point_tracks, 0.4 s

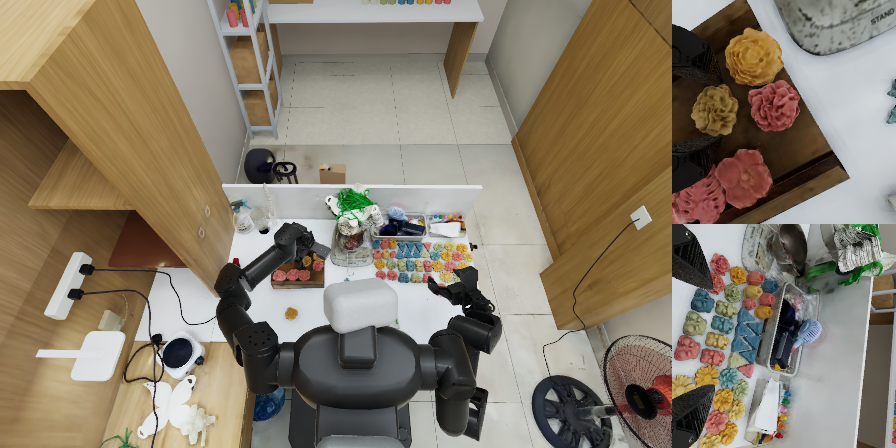R 390 181 1263, -21 -37 91, 96 -26 12, 92. L -136 165 1497, 2 53 85, -51 73 -45, 51. Camera 1395, -2 -53 -85
0: (457.4, 289.8, 1.155)
1: (426.3, 276.5, 1.256)
2: (453.9, 268.2, 1.270)
10: (302.7, 248.4, 1.395)
11: (301.0, 267.4, 1.481)
12: (309.8, 255.0, 1.513)

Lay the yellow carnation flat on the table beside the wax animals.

0: (457.4, 289.9, 1.154)
1: (426.2, 276.8, 1.256)
2: (453.8, 268.4, 1.270)
10: (302.8, 246.6, 1.379)
11: (302.3, 264.1, 1.469)
12: (308.9, 255.1, 1.492)
